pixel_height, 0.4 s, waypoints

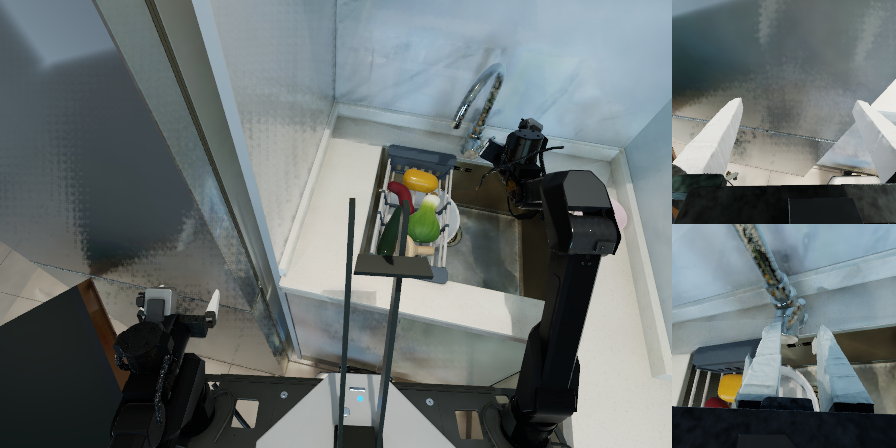R 415 746 696, 8 43 90, 91 34 -24, 30. L -275 718 278, 0 36 93, 100 5 -2, 101. Camera 866, 1 85 52, 100 -1 0

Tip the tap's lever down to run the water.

R493147116499500500501
